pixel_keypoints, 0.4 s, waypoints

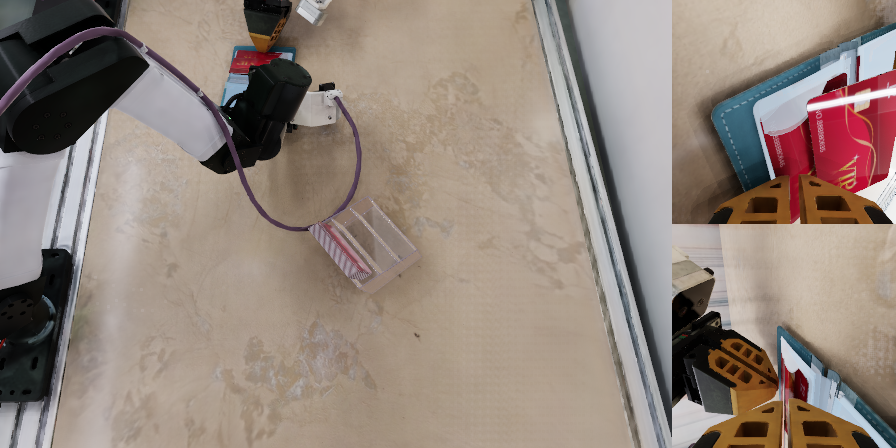R -84 -227 910, 8 -63 77, -3 77 63, 0. L -119 -293 960, -18 90 39, -19 36 -91, 0. Camera 753, 1 -44 -90

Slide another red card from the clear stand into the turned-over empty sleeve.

R429348492443282493443300493 L435134519424240530426236529
